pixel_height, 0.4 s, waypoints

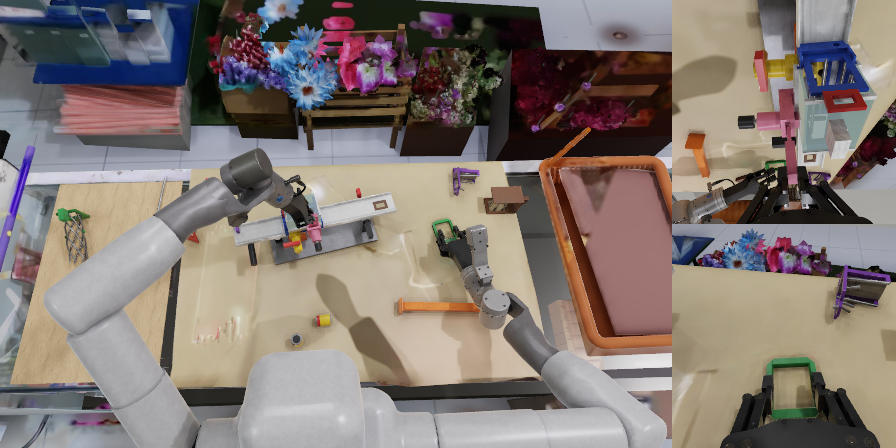R 291 1092 454, -22 38 90, 97 -2 24, 36. L -64 920 423, 37 92 9, -22 -1 98, 9. Camera 1125, -1 92 40, 100 1 0

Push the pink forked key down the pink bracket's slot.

R449232033500500500501 L310217199500500500491
